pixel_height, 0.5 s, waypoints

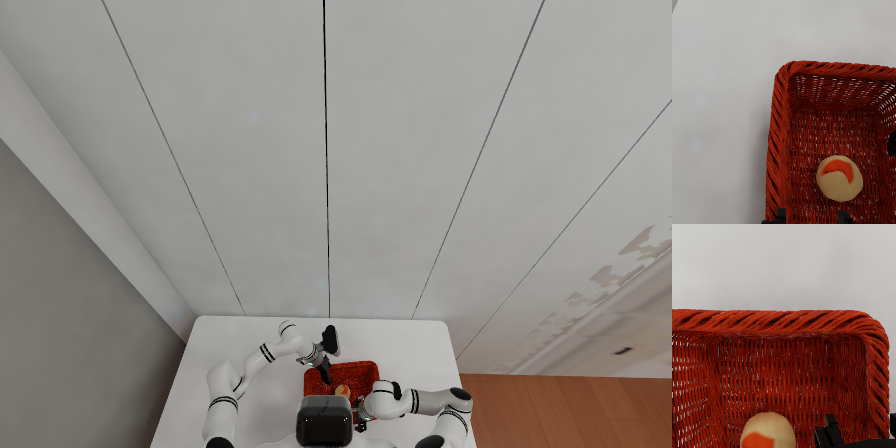R 83 1246 232, -16 99 3, 11 5 -99, 51. L -17 1199 367, 29 96 -3, 11 -6 -99, 50. Camera 1320, 1 73 69, 100 -1 0

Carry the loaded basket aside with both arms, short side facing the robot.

R359418074500500502499 L327361115496501509499
